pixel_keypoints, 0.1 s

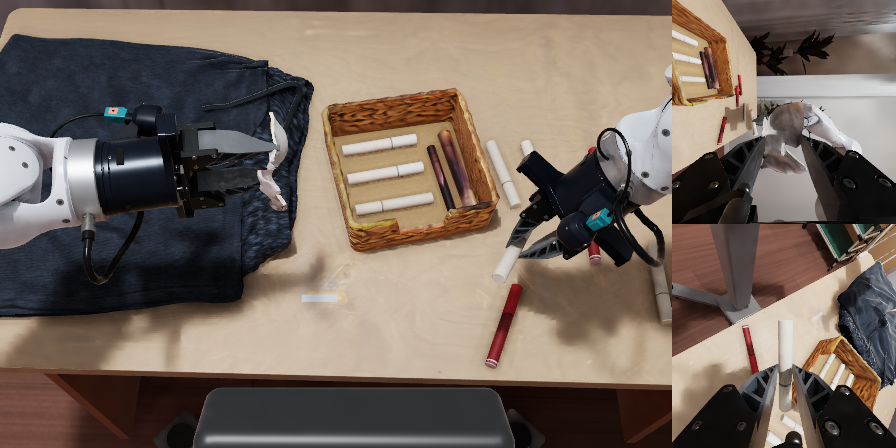R 198 25 790, -49 47 73, -72 -69 -4, 14. L -62 -54 694, 99 -9 13, 7 -49 -87, 38. Camera 851, -1 -48 -88

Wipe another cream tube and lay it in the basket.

R744435498662530491650509492 L306431500434406525435425477
